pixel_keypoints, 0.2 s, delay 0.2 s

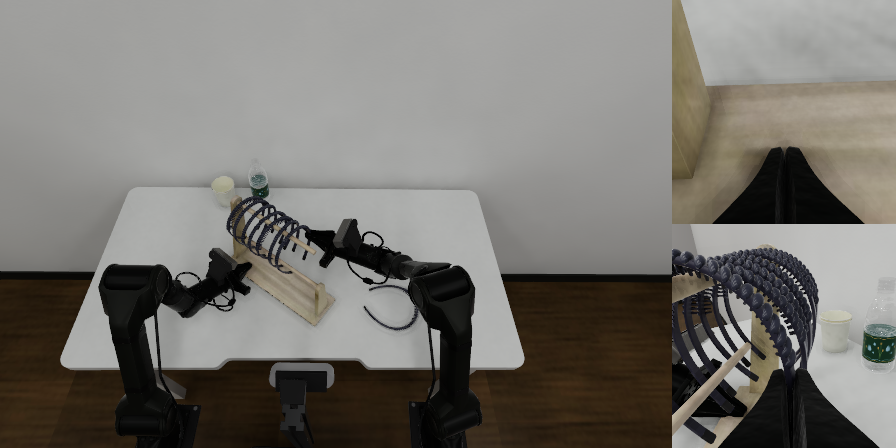R -67 31 963, -91 -32 28, 42 -67 61, 3. L -260 125 1078, 52 -32 79, 80 50 -33, 0. Camera 982, 2 -57 -82

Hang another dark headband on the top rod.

R516542501474523505477517500 L379595503414571505409566505
